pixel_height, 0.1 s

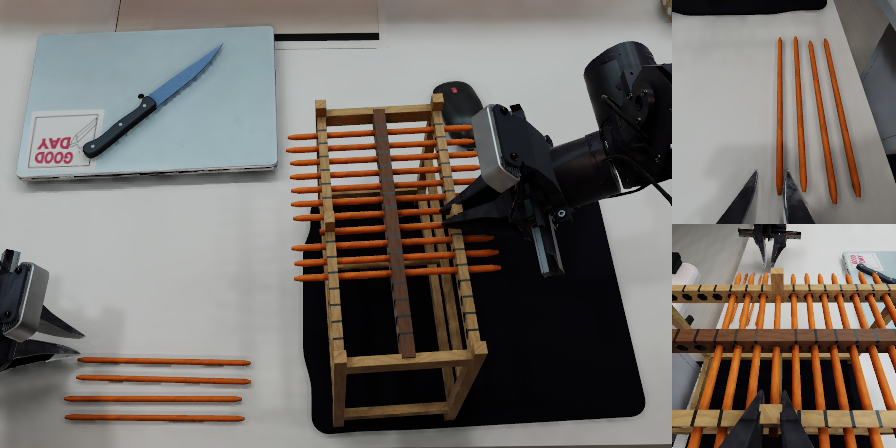R 116 629 367, -86 51 -6, -7 1 100, 12. L -282 787 299, 80 60 0, 0 -1 -100, 18. Camera 830, 0 87 49, 100 -1 0

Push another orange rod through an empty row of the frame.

R456214201500500500488 L066350031499501499501
